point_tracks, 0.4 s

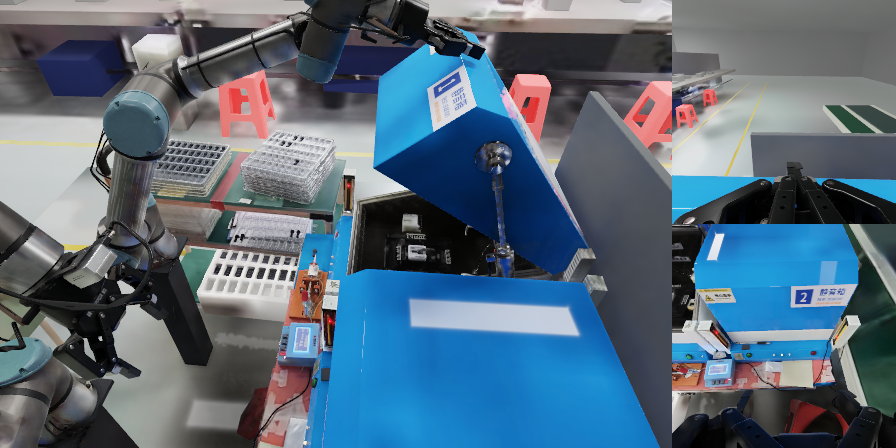R -262 172 584, 51 67 55, -11 68 -73, 88. L 258 -316 754, 94 32 16, -10 67 -74, 0. Camera 944, -1 -74 -67
0: (79.5, 297.0, 0.519)
1: (166.6, 313.4, 0.623)
2: (133.7, 381.3, 0.545)
10: (417.4, 25.7, 0.734)
11: (477.4, 53.4, 0.746)
12: (475.7, 49.5, 0.761)

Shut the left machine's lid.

10: (393.2, 37.5, 0.751)
11: (450.9, 66.8, 0.767)
12: (449.7, 62.7, 0.781)
